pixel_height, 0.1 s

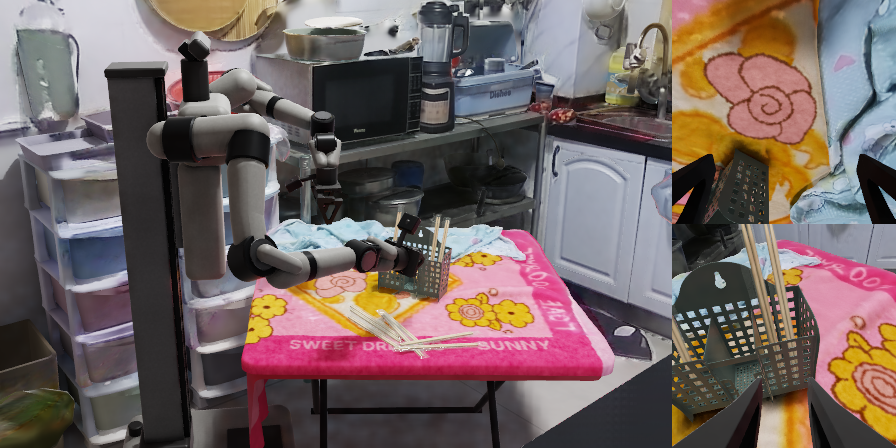R 199 732 1758, 56 32 77, 78 11 -61, 29. L -26 682 1942, -1 100 1, -16 -1 99, 89. Camera 871, 0 34 94, 100 0 0

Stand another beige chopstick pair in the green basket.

R423263136492505507501 L326215189500500500499
